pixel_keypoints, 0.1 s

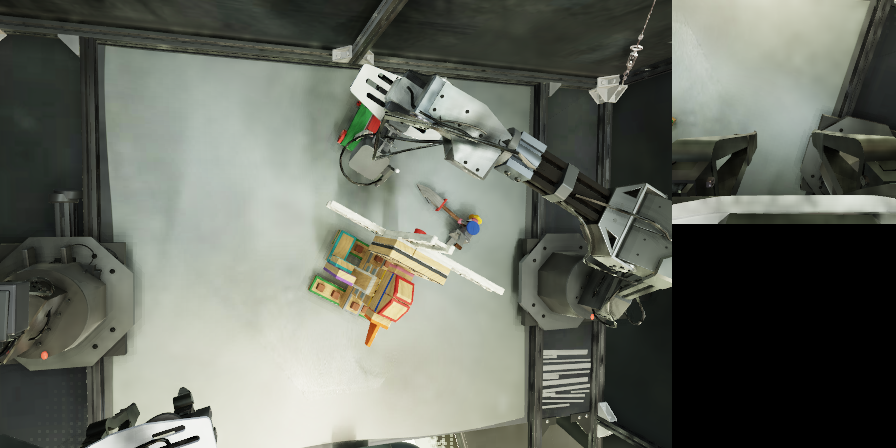R 85 -202 646, -12 -28 95, 85 46 24, 22. L -221 225 482, -23 2 97, -95 23 -23, 49. Camera 711, 24 3 -97

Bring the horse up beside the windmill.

R569322522544320523553329514 L297848500293783499355753501
